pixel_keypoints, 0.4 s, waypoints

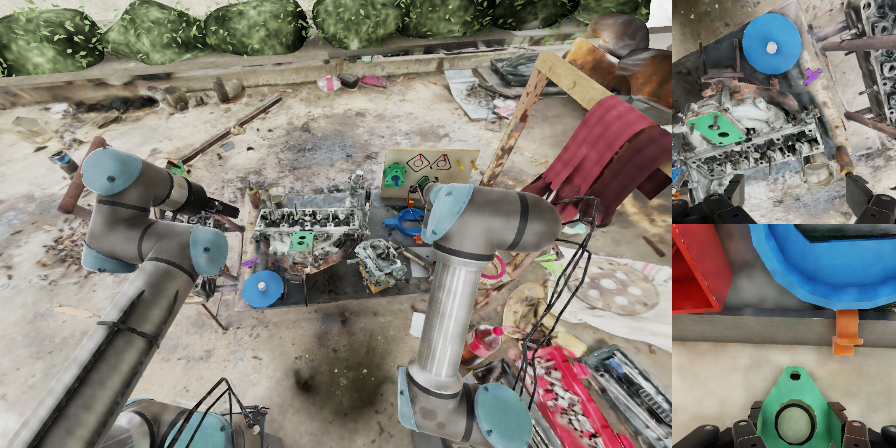R 360 -149 1185, 9 -22 97, -100 -3 8, 56. L -291 -36 745, 20 15 97, -94 -25 23, 82. Camera 924, -2 -63 -77

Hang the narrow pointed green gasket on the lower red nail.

R594451500598446499576446500 L356463500373473499404486501
